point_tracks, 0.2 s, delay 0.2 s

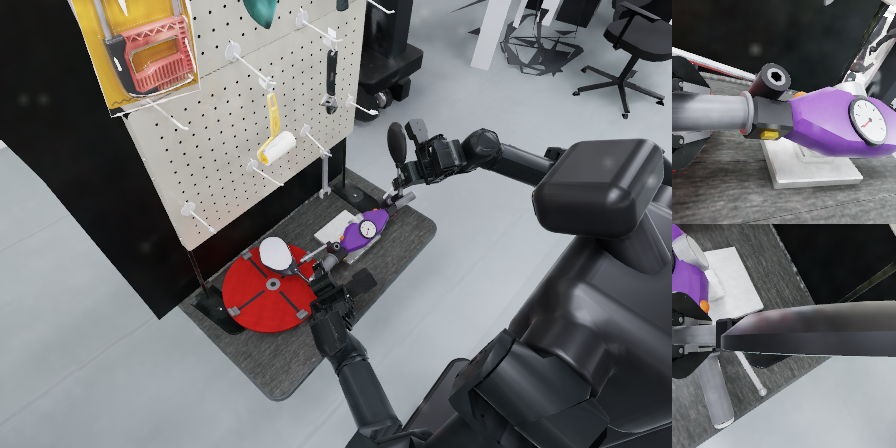R 185 -114 1178, -37 27 89, 89 -17 42, 13. L -39 129 1135, -16 -44 88, 49 74 46, 29. Camera 1069, 0 -62 -79
0: (422.4, 169.1, 1.072)
1: (394.6, 185.8, 1.171)
2: (404.0, 184.3, 1.185)
10: (328.3, 295.1, 1.029)
11: (326.5, 275.7, 1.147)
12: (317.6, 263.7, 1.124)

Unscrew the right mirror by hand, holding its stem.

0: (416.4, 171.5, 1.061)
1: (391.9, 191.3, 1.162)
2: (395.9, 183.4, 1.174)
10: (328.3, 295.1, 1.029)
11: (323.9, 272.2, 1.140)
12: (320.3, 267.3, 1.131)
